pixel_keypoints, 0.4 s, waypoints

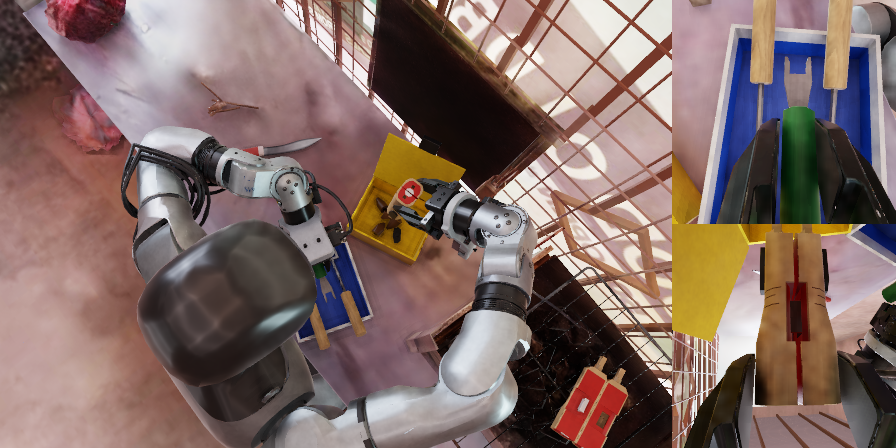R 106 -41 718, -59 -29 75, -63 75 -20, 42. L -28 73 791, 25 81 53, -93 36 -11, 18. Camera 867, 0 -25 -97

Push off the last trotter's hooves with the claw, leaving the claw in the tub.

R638493500576452494568466506 L466499532479584539491579536
